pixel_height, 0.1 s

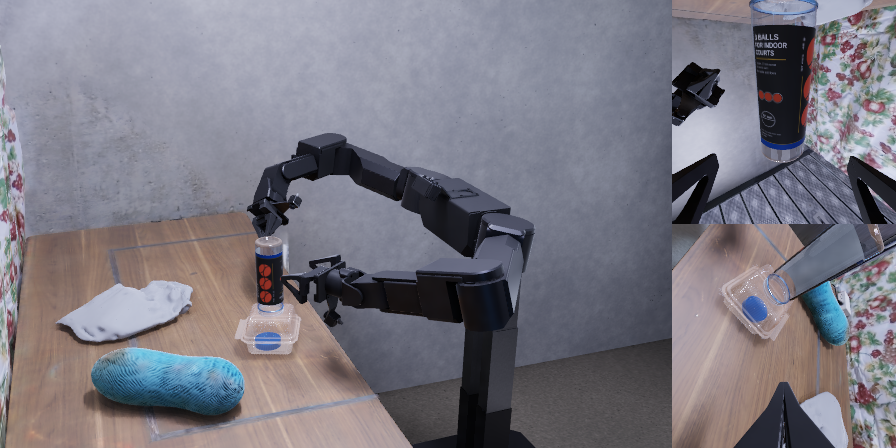R -185 696 1789, -7 50 -86, -59 -72 -37, 0. L -81 675 1532, -82 0 58, -58 1 -82, 99. Base. Camera 888, 0 34 94, 100 0 0

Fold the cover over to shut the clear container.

done
